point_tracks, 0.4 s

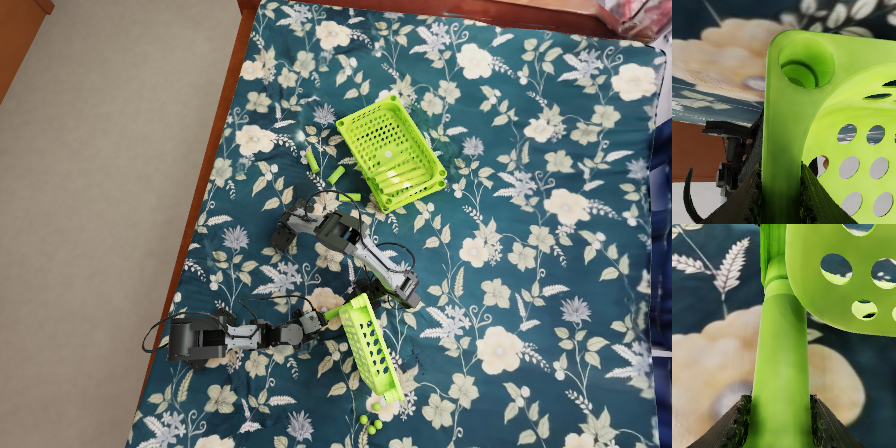R -42 308 1194, 77 -15 63, 40 87 -28, 29. L 39 256 1160, -70 50 51, 46 86 -20, 16. Camera 1265, 0 -29 -96
0: (292.4, 330.0, 1.119)
1: (320.4, 311.0, 1.201)
2: (326.1, 325.1, 1.187)
10: (377.0, 289.3, 1.098)
11: (351.1, 309.7, 1.156)
12: (345.8, 299.6, 1.163)

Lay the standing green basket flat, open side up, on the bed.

0: (280.0, 335.7, 1.122)
1: (309.0, 320.8, 1.206)
2: (311.3, 326.6, 1.200)
10: (385.5, 283.4, 1.099)
11: (360.5, 301.8, 1.167)
12: (357.5, 296.2, 1.172)
